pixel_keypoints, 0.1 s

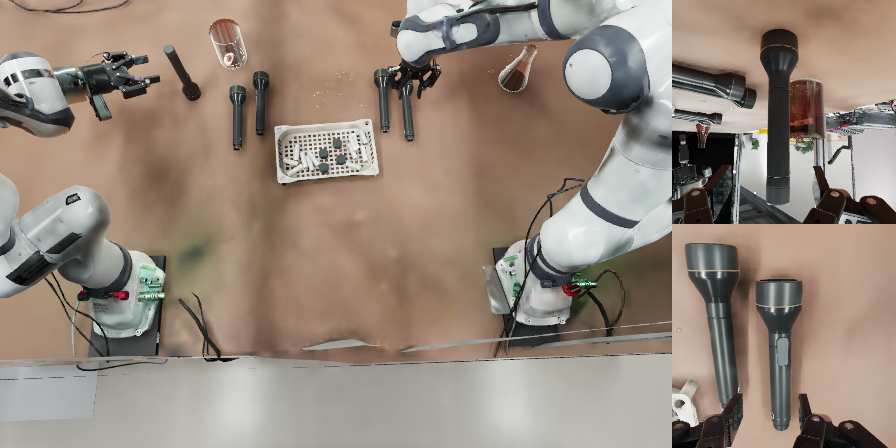R 205 -362 1182, 1 46 89, 100 -4 1, 48. L -495 -416 1137, 80 -37 48, -53 -80 27, 69. Camera 1112, -1 -31 -95

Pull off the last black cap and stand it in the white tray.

R572258479552308484579305485 L284282522323253519335284522
